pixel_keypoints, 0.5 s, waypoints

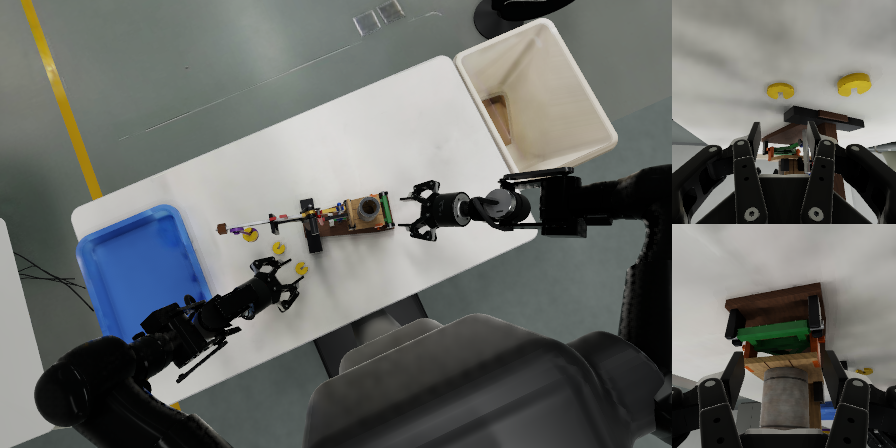R 170 -29 845, -60 2 80, -9 99 -9, 62. L -109 120 858, 57 -32 76, -59 -80 10, 51. Camera 926, 0 -12 -99

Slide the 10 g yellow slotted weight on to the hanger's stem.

R607480500568457500566509500 L432597556458552549472581550
